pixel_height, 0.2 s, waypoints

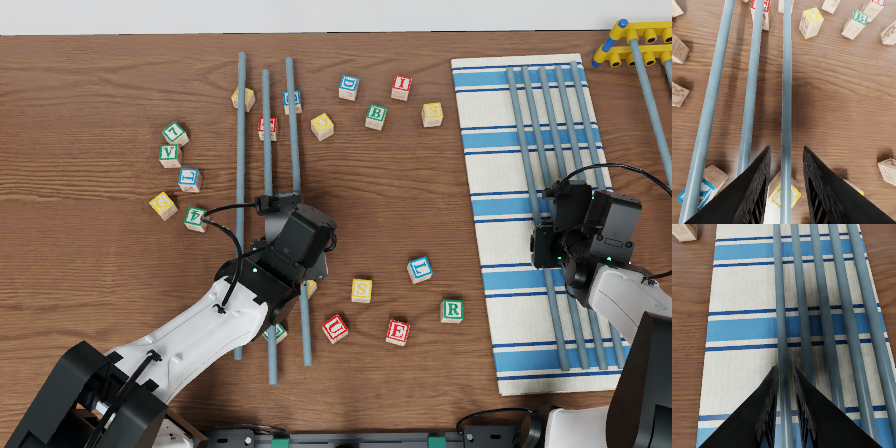R 343 882 322, -2 81 59, 100 -1 4, 18. L -63 845 288, 5 81 58, 99 -12 9, 31. Camera 925, 0 94 35, 100 0 0

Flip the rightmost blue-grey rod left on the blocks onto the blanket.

R541213081505499501499 L296243080500500500501
